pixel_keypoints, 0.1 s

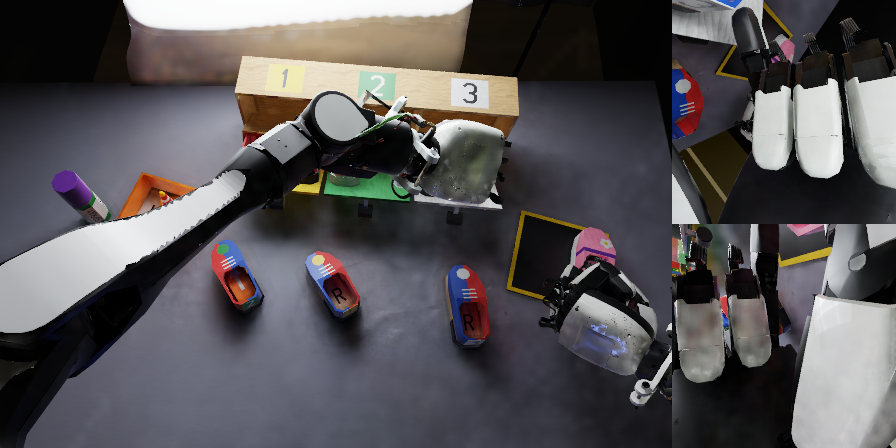R 343 74 700, 15 -11 98, 96 27 -12, 44, tips 39 106 69, 43 37 75, 22 73 5, 37 71 -9, 48 71 -25. L 136 -69 708, -2 50 87, 99 10 -3, 44, tips 44 -107 72, 44 -37 75, 22 -72 11, 34 -72 -3, 47 -70 -18. Camera 726, 0 -40 -92

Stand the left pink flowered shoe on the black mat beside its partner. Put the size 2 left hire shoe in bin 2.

R803586439731548450786568452t500499500i500500500r500500500 L613347429623436445568431446t500500500i500500500
